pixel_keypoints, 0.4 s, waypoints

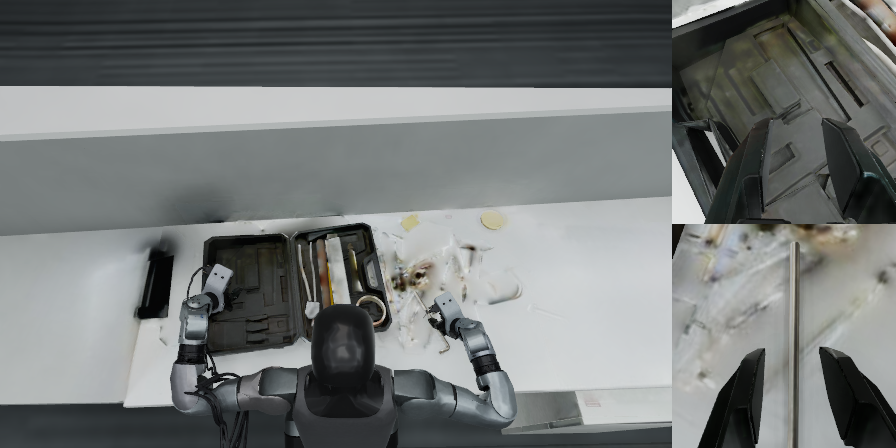R 290 271 1120, -29 0 96, 89 -36 27, 34. L -275 171 1053, 32 -19 93, 89 40 -23, 31. Camera 1144, 2 -51 -86

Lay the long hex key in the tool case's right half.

R626660505596648508609639504 L372619500406599501393589499
